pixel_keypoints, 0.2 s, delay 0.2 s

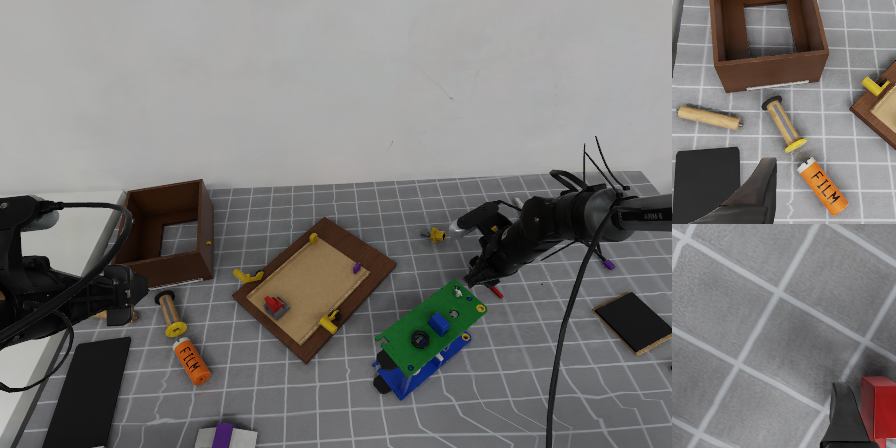R 265 89 679, -8 45 89, 85 -44 29, 32. L -256 70 400, 3 4 100, 100 -6 -3, 86. Camera 597, -3 -66 -75

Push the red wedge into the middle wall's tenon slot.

R678534500641576507649569493 L156629500312593500212603500
